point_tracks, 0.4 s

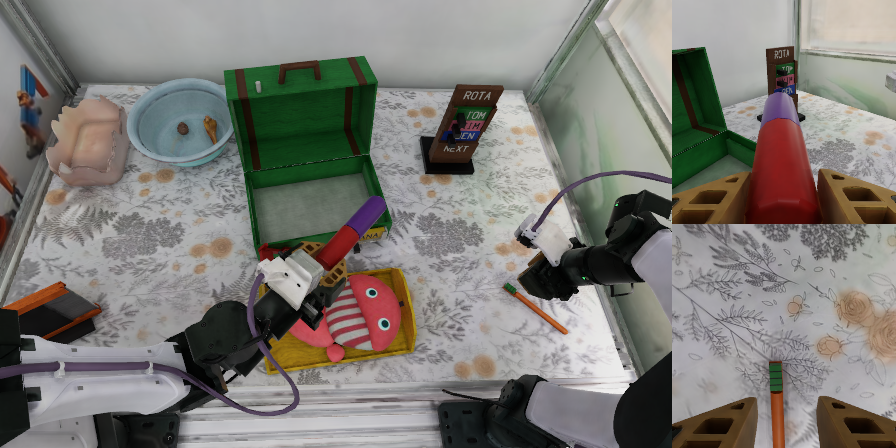R 343 88 685, -28 21 94, 71 -61 35, 29. L -10 48 559, 65 -65 39, 76 59 -27, 32. Camera 702, 6 -48 -88
0: (591.0, 266.2, 0.573)
1: (522.5, 282.6, 0.676)
2: (537.4, 264.5, 0.694)
10: (269.0, 319.3, 0.511)
11: (342.7, 268.7, 0.551)
12: (315.4, 246.3, 0.566)

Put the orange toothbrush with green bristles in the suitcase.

0: (595.1, 277.6, 0.579)
1: (526.0, 294.3, 0.680)
2: (539.0, 275.5, 0.699)
10: (269.1, 319.4, 0.512)
11: (334.1, 261.8, 0.556)
12: (323.7, 253.3, 0.562)
